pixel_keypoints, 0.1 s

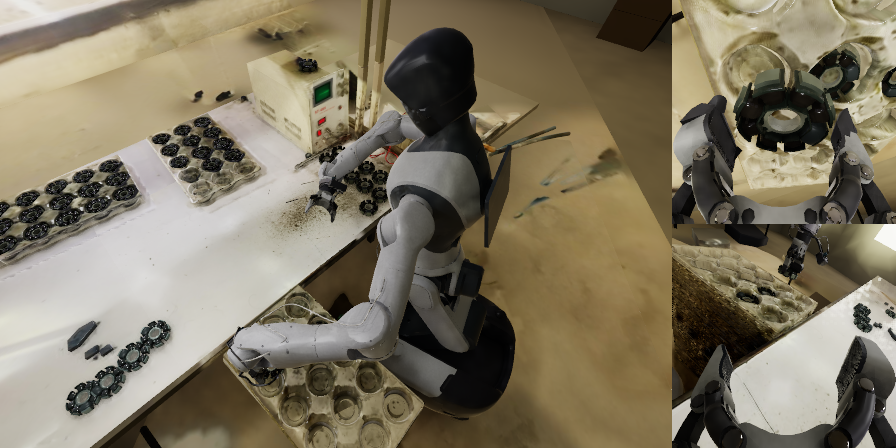R -62 -29 1291, -17 77 -61, -90 -38 -22, 102. L -204 437 1046, 2 52 85, 66 -65 38, 87. Camera 1182, 0 -62 -79

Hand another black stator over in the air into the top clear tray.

R490456500499499501469479499 L426705497442707487426732499
